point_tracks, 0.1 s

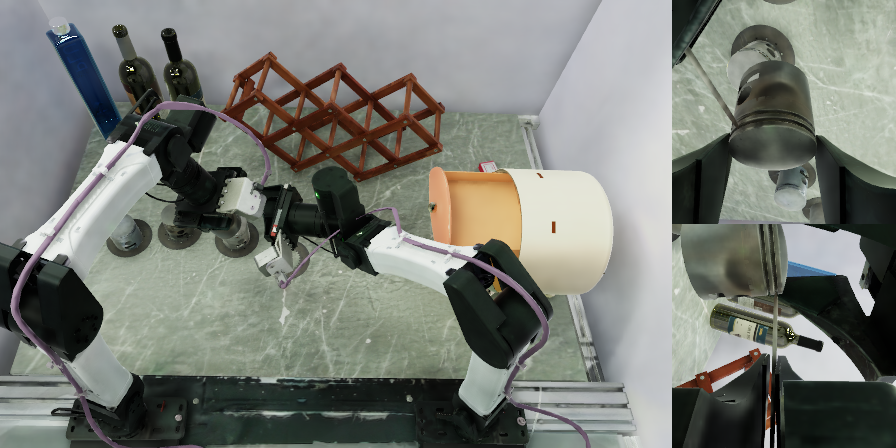R -148 -48 877, -95 -9 30, -24 -44 -87, 2. L -224 -20 883, 32 41 85, -20 91 -37, 57. Camera 944, 4 -52 -85
0: (316.3, 202.2, 0.841)
1: (256.6, 200.2, 0.887)
2: (251.9, 194.2, 0.868)
10: (173.4, 180.9, 0.781)
11: (207.0, 232.6, 0.869)
12: (219.3, 194.3, 0.897)

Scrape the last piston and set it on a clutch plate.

0: (317.1, 204.8, 0.846)
1: (257.8, 203.8, 0.892)
2: (253.5, 198.4, 0.875)
10: (176.2, 181.0, 0.792)
11: (215.9, 221.8, 0.885)
12: (214.6, 205.4, 0.903)
